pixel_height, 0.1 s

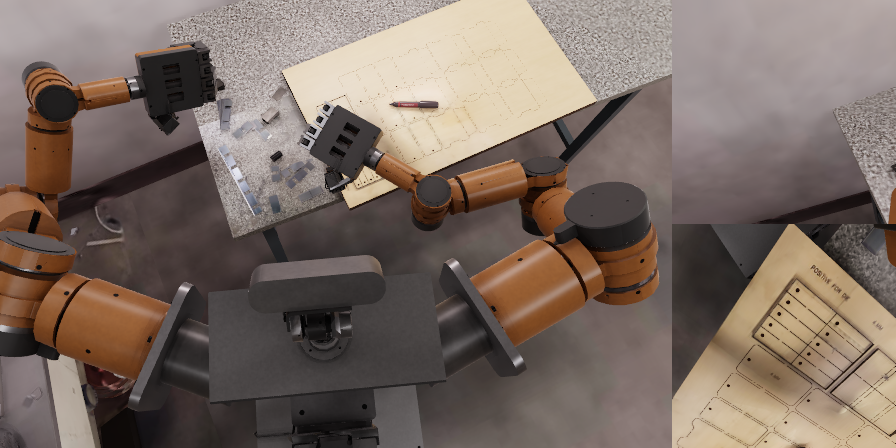R -37 1157 548, 2 99 13, 35 11 -93, 48, tips -96 -75 148, -102 -123 151, -78 -140 150, -37 -90 44, -19 -109 35. L -374 1045 693, -45 69 57, 67 -16 72, 43, tips -96 77 146, -99 119 151, -74 137 149, -37 91 43, -19 109 34. Camera 1264, -1 95 31, 100 1 0

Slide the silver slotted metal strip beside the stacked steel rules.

R327158107500500500499m500500500r500500500l500500500 L199084206501499490499t501500500i500500500m500500499r500500500l500500500
